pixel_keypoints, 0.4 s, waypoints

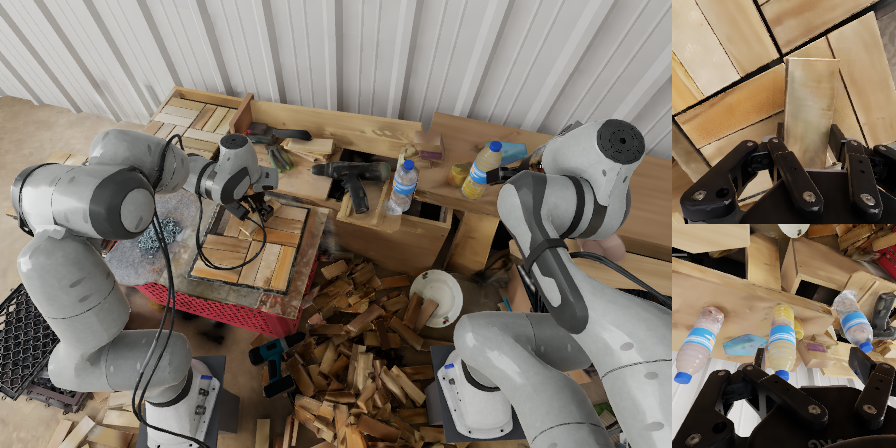R 400 -100 875, 0 5 100, -100 3 0, 87. L -246 -30 1244, 2 52 85, -76 -55 35, 48. Camera 1104, -2 -52 -86

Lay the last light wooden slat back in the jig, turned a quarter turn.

R701421500698434500649436500 L390448507396478499403482514
